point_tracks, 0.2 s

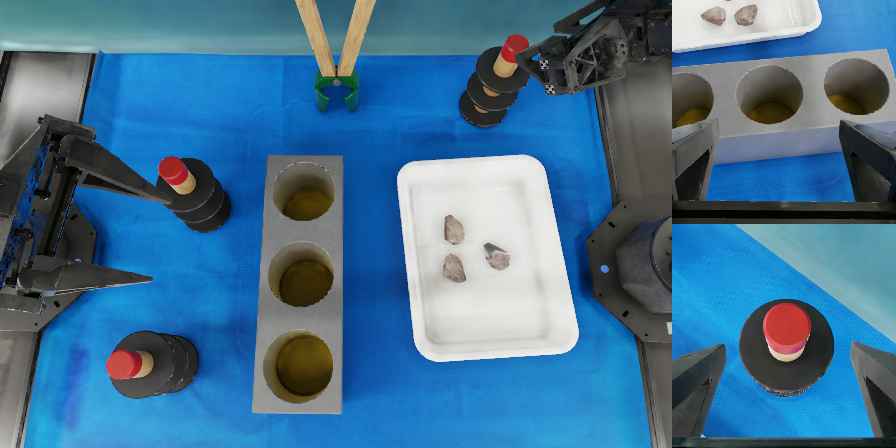R 262 -228 573, -44 -33 84, 78 -60 18, 68. L -165 10 400, 86 25 45, -13 95 -28, 67. Camera 676, -1 -29 -96
0: (640.3, 41.1, 0.473)
1: (519.9, 61.0, 0.565)
2: (569.3, 23.5, 0.581)
10: (-18.2, 197.6, 0.345)
11: (134.8, 284.7, 0.387)
12: (159.2, 189.2, 0.412)

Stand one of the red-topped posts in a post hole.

0: (629.6, 44.8, 0.484)
1: (513.5, 63.6, 0.577)
2: (562.0, 26.8, 0.593)
10: (-18.2, 197.6, 0.345)
11: (134.7, 285.2, 0.387)
12: (159.3, 188.7, 0.412)
